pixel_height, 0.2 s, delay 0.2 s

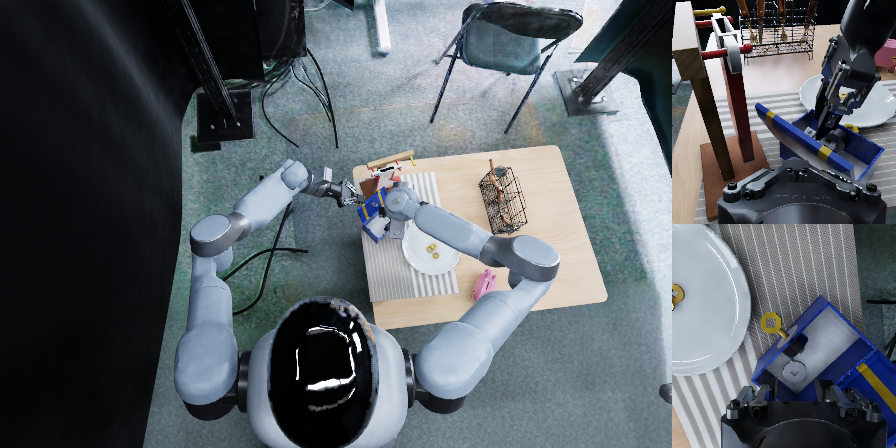R 199 1319 465, 3 97 24, -99 1 10, 40. L 121 1303 508, 82 57 -5, -6 0 -100, 0. Camera 1393, 1 95 31, 100 -1 0

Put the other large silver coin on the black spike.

R389216048500501500501 L367202089
